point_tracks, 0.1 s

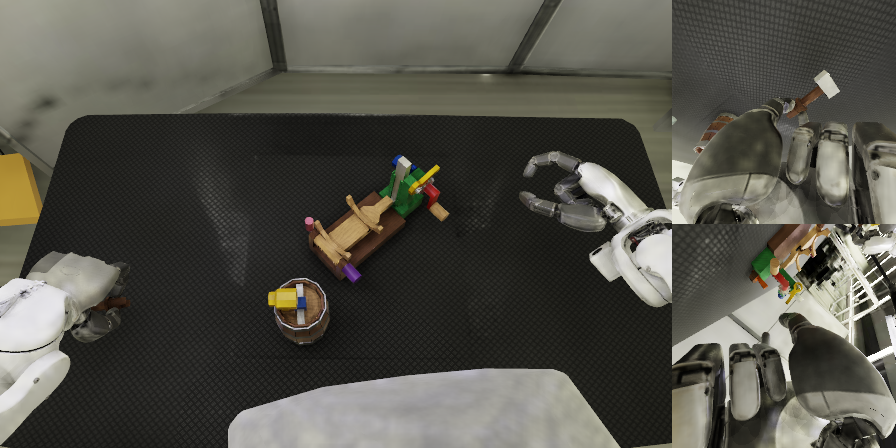R 303 -61 735, -82 -6 57, -32 86 -38, 30, tips -41 -78 199, -37 -113 198, -18 -77 99, 1 -78 93, 19 -85 82. L -323 117 682, -15 44 89, -16 -90 42, 14, tips -43 86 193, -43 109 194, -21 74 101, -1 77 95, 18 83 84. Camera 786, 0 -42 -91
0: (615.9, 186.3, 0.667)
1: (530.2, 172.4, 0.745)
2: (525.0, 198.9, 0.726)
3: (-0.041, -0.078, 0.199)
4: (-0.037, -0.113, 0.198)
5: (-0.018, -0.077, 0.099)
6: (0.001, -0.078, 0.093)
7: (0.019, -0.085, 0.082)
10: (89.4, 275.8, 0.575)
11: (116.1, 292.3, 0.689)
12: (115.2, 314.9, 0.675)
13: (-0.043, 0.086, 0.193)
14: (-0.043, 0.109, 0.194)
15: (-0.021, 0.074, 0.101)
16: (-0.001, 0.077, 0.095)
17: (0.018, 0.083, 0.084)

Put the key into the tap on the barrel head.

0: (615.9, 186.3, 0.667)
1: (530.3, 171.9, 0.745)
2: (524.8, 199.5, 0.725)
4: (-0.037, -0.112, 0.198)
10: (88.2, 275.3, 0.573)
11: (114.9, 296.6, 0.684)
12: (114.4, 309.8, 0.676)
